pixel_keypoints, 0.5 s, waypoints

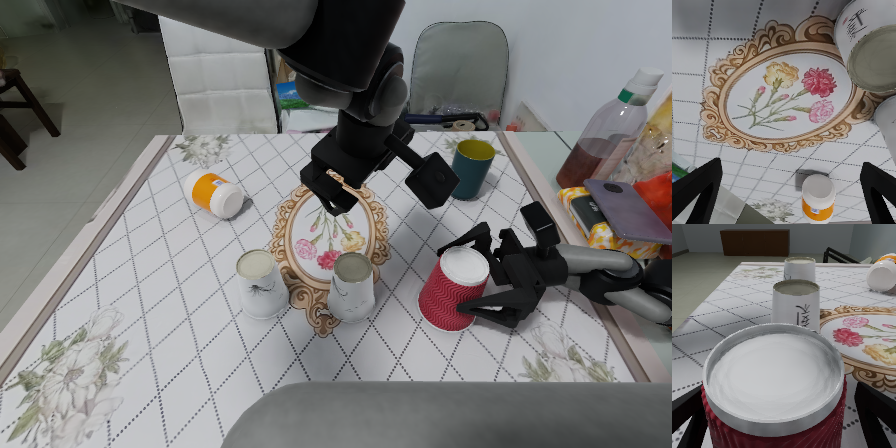R 165 74 459, -99 14 6, -6 -71 70, 89. L 23 -50 435, -6 46 88, -61 69 -40, 89. Base. Camera 452, 0 -70 -72

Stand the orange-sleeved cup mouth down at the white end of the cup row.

R744481329657559314624454349 L436304658411440608462376619 B500500500
